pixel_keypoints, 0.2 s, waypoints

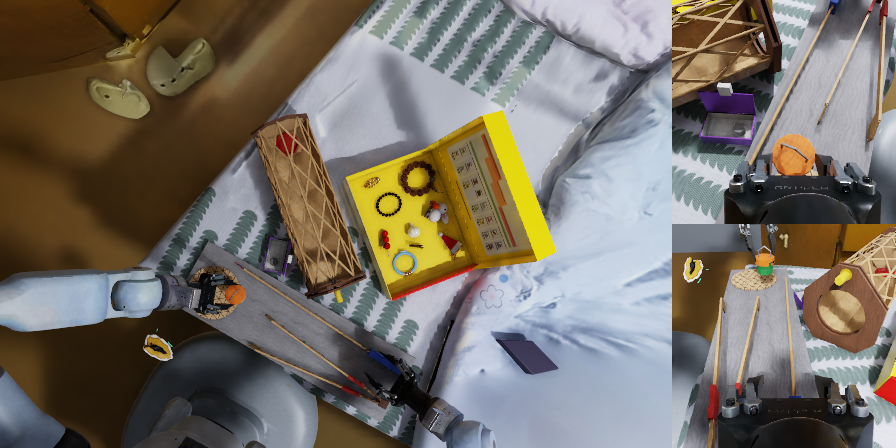R 93 343 1323, -66 -42 62, 56 -83 3, 59. L -254 174 1328, 49 13 86, -16 99 -6, 49. Camera 1460, 0 -5 -100

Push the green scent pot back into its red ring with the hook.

R583755501536733503556689504 L362603499396611500397596498
